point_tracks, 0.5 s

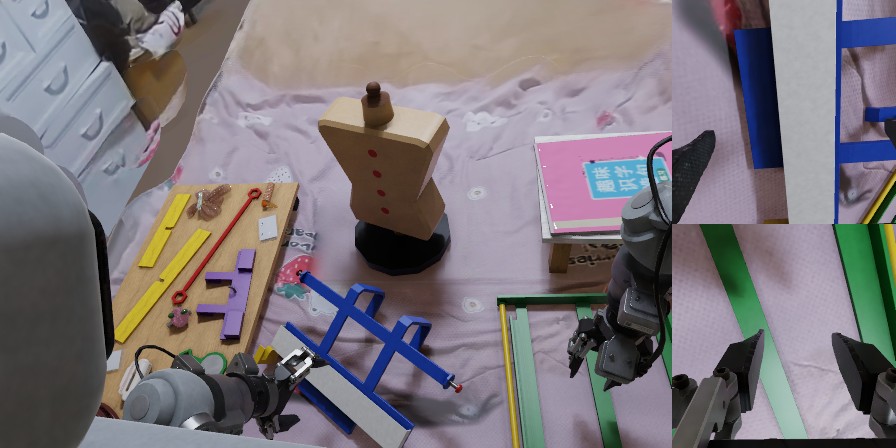R 376 230 765, 1 73 68, -90 -28 32, 47. L -34 271 838, 55 20 81, 46 -88 -9, 100. Camera 860, -22 -64 -74
0: (619.2, 331.3, 0.683)
1: (614.2, 387.7, 0.754)
2: (566.1, 370.5, 0.775)
10: (266.4, 395.8, 0.740)
11: (332.2, 359.0, 0.832)
12: (298.2, 422.2, 0.843)

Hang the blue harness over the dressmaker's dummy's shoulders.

0: (618.3, 324.0, 0.692)
1: (626.7, 382.5, 0.754)
2: (576.9, 376.3, 0.772)
10: (266.2, 395.8, 0.740)
11: (332.2, 359.0, 0.832)
12: (298.0, 421.9, 0.844)
